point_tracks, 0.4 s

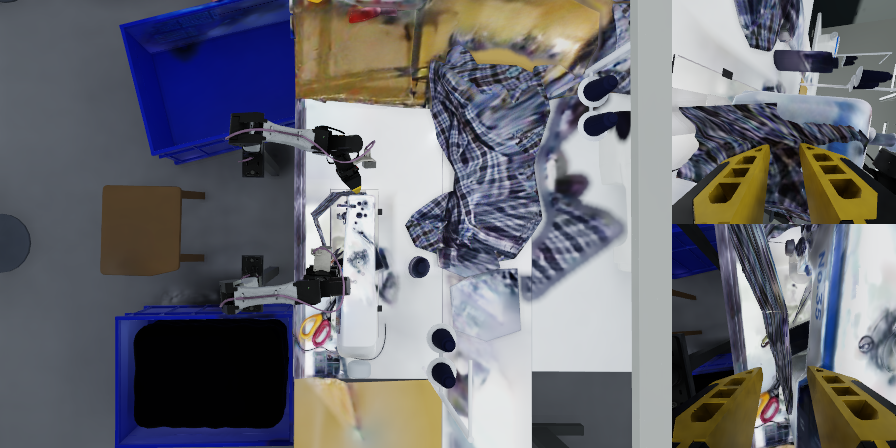R -28 145 1775, 18 -28 94, 98 1 -18, 43. L 67 -120 1835, 41 82 40, 21 34 -92, 29. Camera 2017, 0 -2 -100
0: (320.0, 282.4, 1.662)
1: (318.2, 268.1, 1.780)
2: (337.0, 268.6, 1.769)
10: (341.4, 157.7, 1.787)
11: (357.4, 190.6, 1.813)
12: (354.0, 186.5, 1.858)

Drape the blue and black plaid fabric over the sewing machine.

0: (321.2, 280.5, 1.677)
1: (317.3, 266.3, 1.795)
2: (336.4, 266.7, 1.786)
10: (341.4, 161.7, 1.786)
11: (356.7, 194.9, 1.810)
12: (353.7, 190.7, 1.855)
